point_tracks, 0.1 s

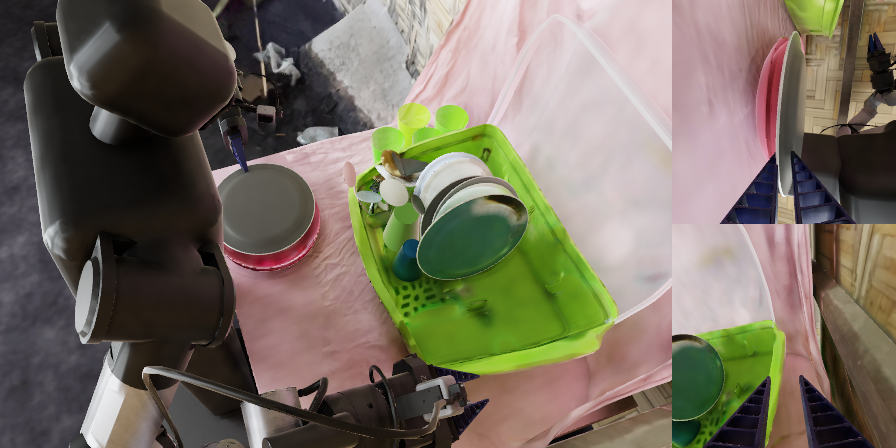R 191 223 713, 90 -13 41, 29 89 -35, 31. L -202 -123 1193, 39 89 -23, 10 -29 -95, 14. Camera 1026, 0 -50 -86
0: (401.9, 415.1, 0.663)
1: (470.6, 371.1, 0.722)
2: (485.1, 409.1, 0.704)
10: (227.9, 124.0, 1.221)
11: (245.9, 166.3, 1.177)
12: (246.7, 172.2, 1.210)

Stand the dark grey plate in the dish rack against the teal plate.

0: (401.8, 415.1, 0.663)
1: (470.6, 371.2, 0.722)
2: (485.0, 408.8, 0.704)
10: (226.5, 120.0, 1.208)
11: (244.5, 161.9, 1.163)
12: (245.5, 167.5, 1.190)
